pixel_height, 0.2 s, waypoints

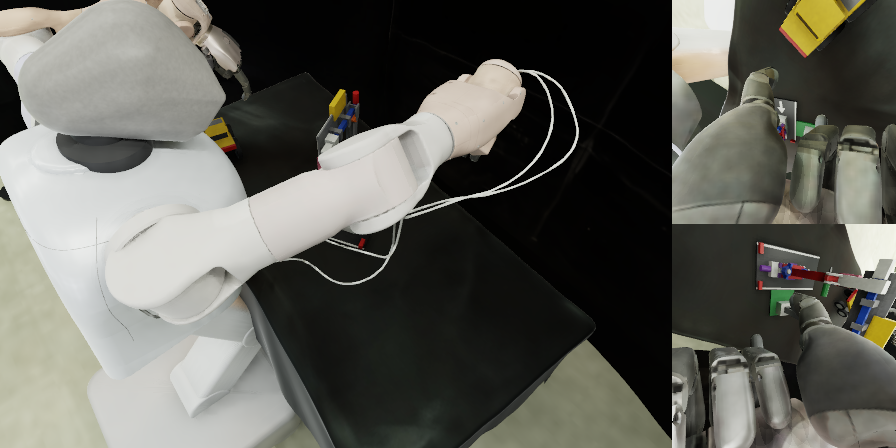R 203 679 696, -47 86 -19, -64 -48 -60, 57, tips -53 -64 202, -49 -131 201, -22 -78 97, -3 -80 91, 16 -85 80. L -294 725 988, -16 98 -12, 93 19 31, 72, tips -54 57 199, -53 143 199, -25 78 97, -3 80 93, 15 86 83. Camera 950, -1 79 61, 100 1 0

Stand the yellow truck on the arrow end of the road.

R434159271500500500503t500499500i500500500 L224096215498497499505t500499500i499501500m500500500
